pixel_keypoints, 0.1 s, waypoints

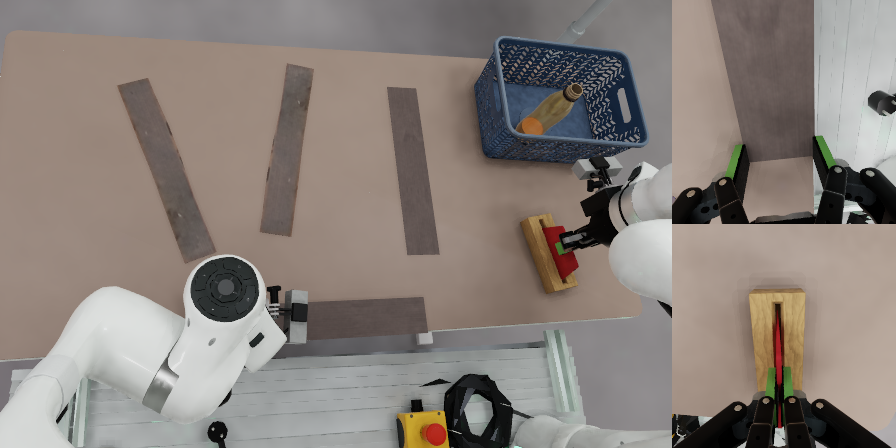R 429 43 931, -20 32 93, 95 -17 26, 4. L -182 166 821, -20 31 93, 8 95 -30, 64. Camera 857, 20 -31 -93

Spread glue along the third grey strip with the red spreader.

R782498477731531481739528479 L390635500391670507390630493
